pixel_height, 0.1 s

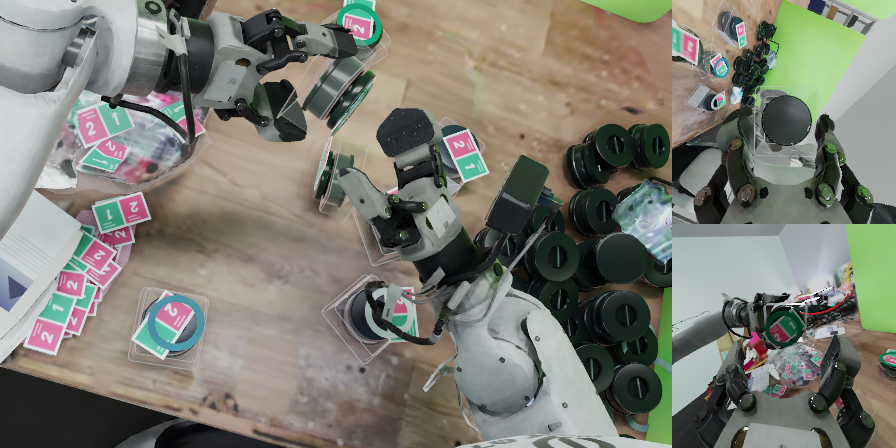R 204 600 261, -64 -32 70, 57 42 71, 109. L 156 590 303, 96 28 8, 23 -91 35, 78. Camera 861, 26 92 28, 96 -27 0

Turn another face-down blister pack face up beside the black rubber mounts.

R370136260500500500501 L324076277499500498459
